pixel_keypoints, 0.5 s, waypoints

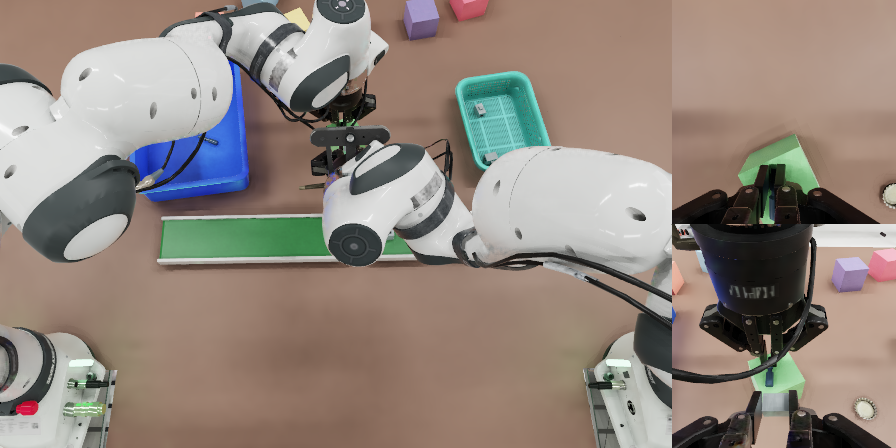R 26 -135 1016, 0 -47 88, 100 -5 -2, 23. L 12 -200 1100, 1 30 95, 100 -4 0, 8. Camera 1038, -2 -34 -94

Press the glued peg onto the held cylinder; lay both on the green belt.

R512428516505391514516390515 L509304506514351505504352505
